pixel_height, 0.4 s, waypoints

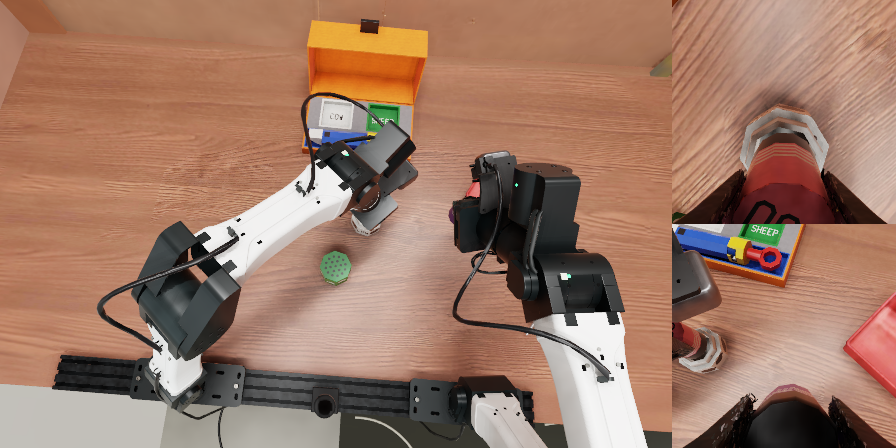R 210 593 228, -11 77 63, 98 0 18, 37. L 71 715 277, 23 96 19, 62 1 -78, 36. Camera 814, 1 95 32, 100 -1 0

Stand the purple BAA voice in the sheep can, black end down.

R469206221500500500493 L370207085497500502493
